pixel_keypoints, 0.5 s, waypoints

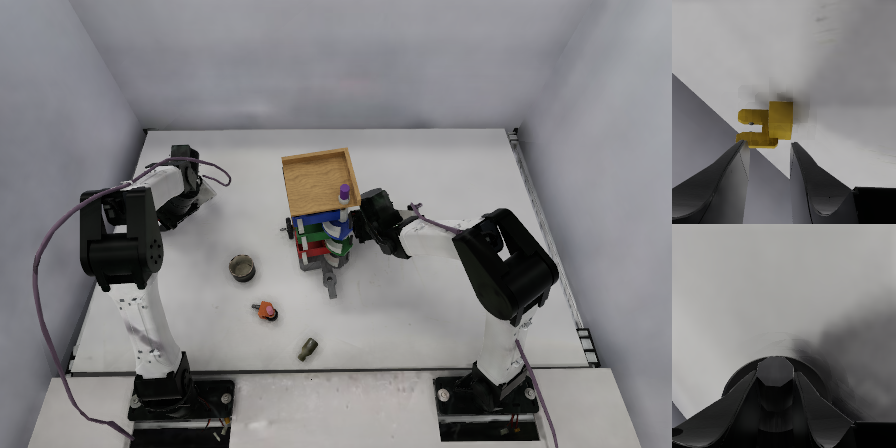R 45 -16 970, -15 -23 96, 14 96 25, 16. L -447 2 954, -55 32 77, 64 76 14, 21. Camera 852, 1 -53 -85

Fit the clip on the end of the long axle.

R527509500517486502518496498 L332480513328513513319497514
